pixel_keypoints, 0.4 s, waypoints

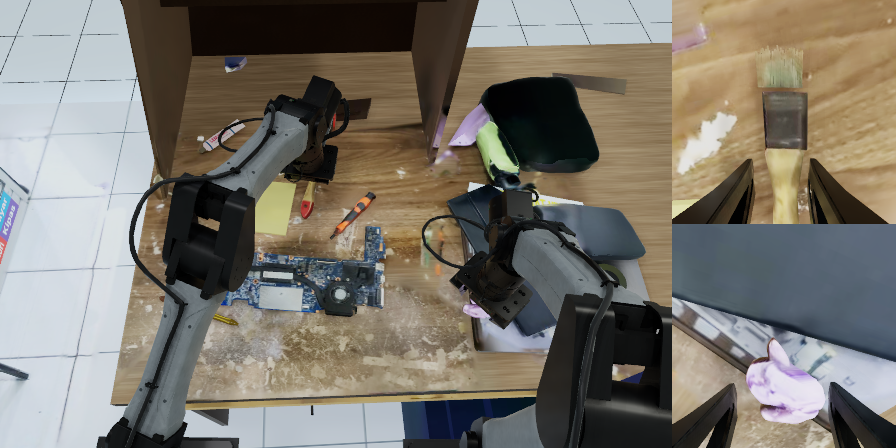R 246 134 798, 1 46 89, 68 64 -35, 63. L -49 -98 935, 2 24 97, 99 15 -6, 37. Camera 787, 1 -48 -88

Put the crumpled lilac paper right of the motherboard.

R663583511625598508660645510 L470401505488437504463432504
